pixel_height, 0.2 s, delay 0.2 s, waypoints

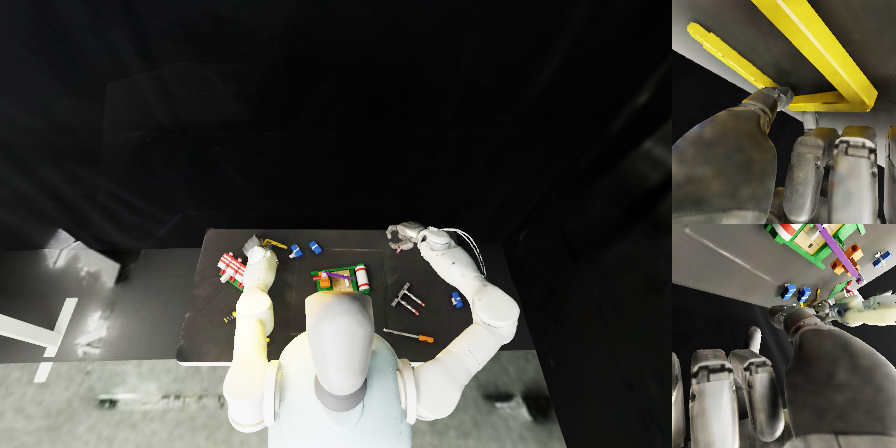R 235 1169 668, -53 85 5, 4 8 -100, 19, tips -35 -82 200, -31 -104 199, -18 -76 102, 2 -77 94, 20 -85 82. L -311 1358 761, 23 86 46, -91 2 41, 19, tips -44 85 194, -43 112 194, -20 77 100, 0 79 94, 18 86 83. Camera 1366, 1 84 54, 100 -1 0

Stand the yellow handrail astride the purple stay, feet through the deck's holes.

R386241216500500500501t500499500i500501500r500500500 L265242008500500501481t503504498i502496498m500500500
